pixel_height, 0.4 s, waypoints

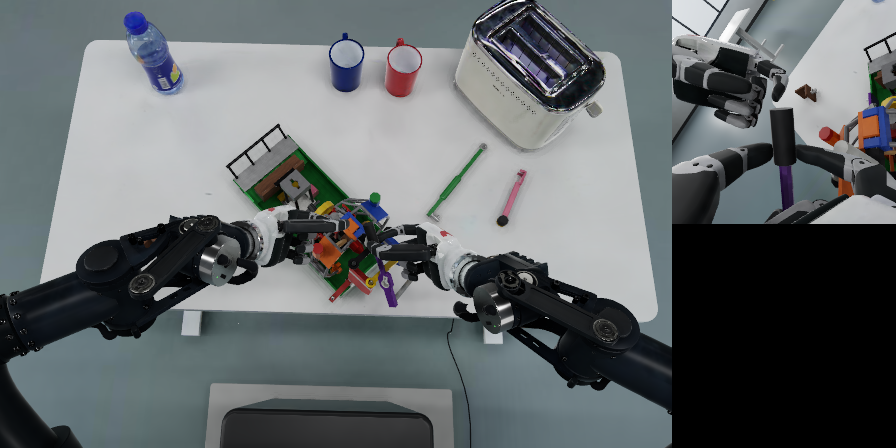R 52 733 196, -93 33 18, 37 73 58, 14, tips -8 113 203, -9 152 205, -16 119 145, -37 123 145, -55 128 144. L 4 712 212, 98 20 6, -21 90 38, 31, tips -16 118 185, -11 177 185, 1 134 131, 21 141 129, 39 150 128. Camera 1023, 0 96 29, 100 0 0

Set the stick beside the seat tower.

R365237294497509502486t500500500i500500500m500500500 L339227311500500500499
